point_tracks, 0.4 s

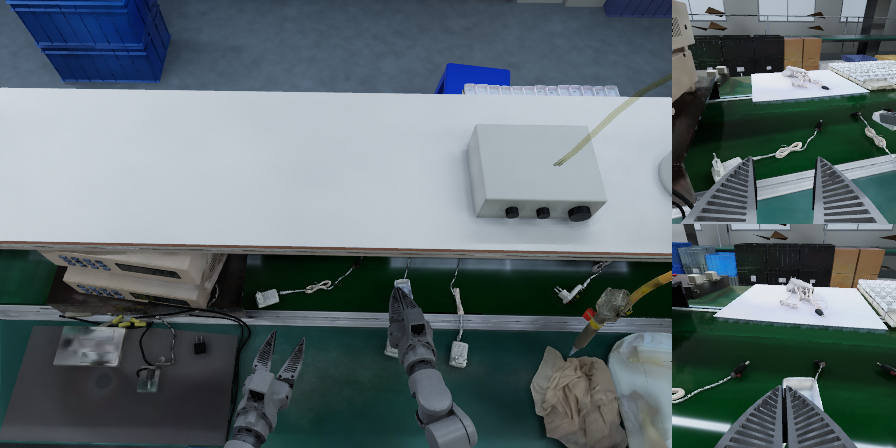R 158 177 1248, -11 -57 81, 99 -11 6, 1. L -113 273 1136, 24 -61 76, 96 23 -13, 61. Camera 1278, 0 -46 -89
0: (408.5, 327.3, 1.150)
1: (393.5, 293.1, 1.247)
2: (401.5, 292.1, 1.248)
10: (269.8, 384.3, 1.045)
11: (304.1, 345.1, 1.131)
12: (271.4, 336.0, 1.141)

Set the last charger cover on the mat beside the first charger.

0: (391.3, 346.9, 1.129)
1: (376.8, 310.7, 1.225)
2: (384.6, 309.6, 1.226)
10: (249.3, 391.4, 1.038)
11: (284.9, 350.8, 1.124)
12: (251.2, 342.1, 1.134)
